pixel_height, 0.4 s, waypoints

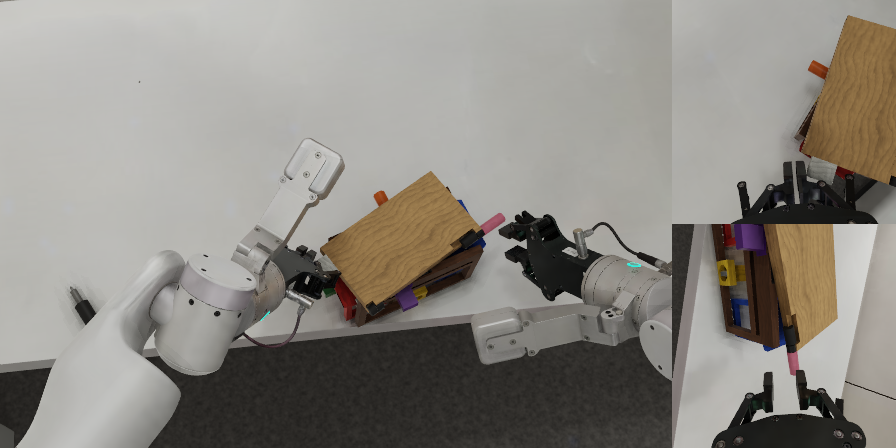R 192 936 369, -44 70 56, -30 -71 64, 21. L -35 945 357, 28 81 51, 87 0 -49, 3. Camera 1060, 0 92 39, 100 0 0

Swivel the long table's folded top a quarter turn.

R517244125500500500501 L313284115500488499501
